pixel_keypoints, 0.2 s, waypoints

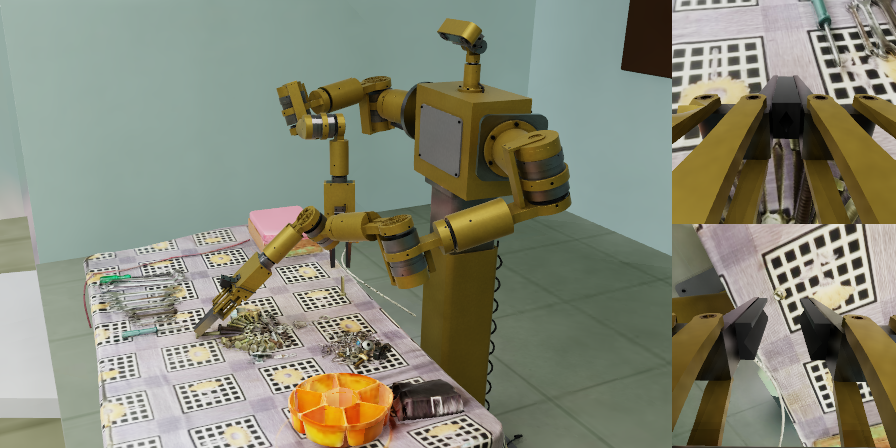R 12 104 1969, 1 96 27, -100 0 3, 29. L -328 251 1754, -70 71 11, -20 -34 92, 0. Camera 867, 0 -94 -34

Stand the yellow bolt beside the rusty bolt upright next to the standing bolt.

R487479526500542516480545513 L399602500365647507365660493
